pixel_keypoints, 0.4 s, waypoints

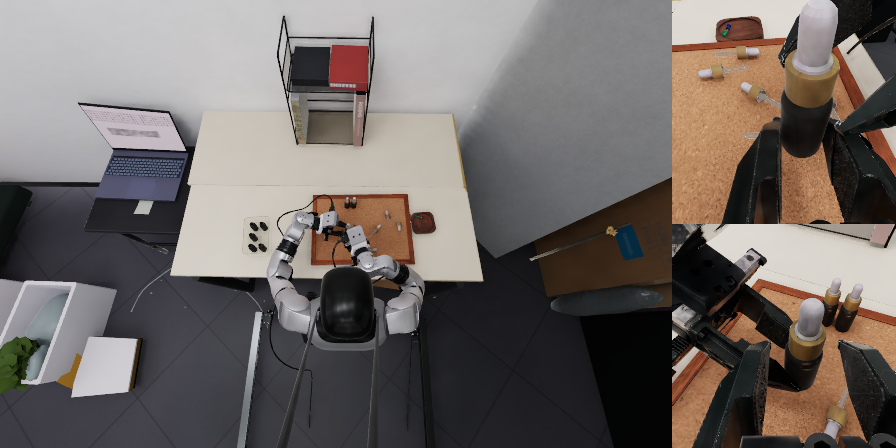R 47 20 957, -32 -65 68, 93 -37 8, 40. L 40 23 992, 93 21 31, -9 93 -35, 22. Camera 1045, -1 -36 -93

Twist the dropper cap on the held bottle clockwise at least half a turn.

R531559482507525479526514480 L478501505509511512509503505
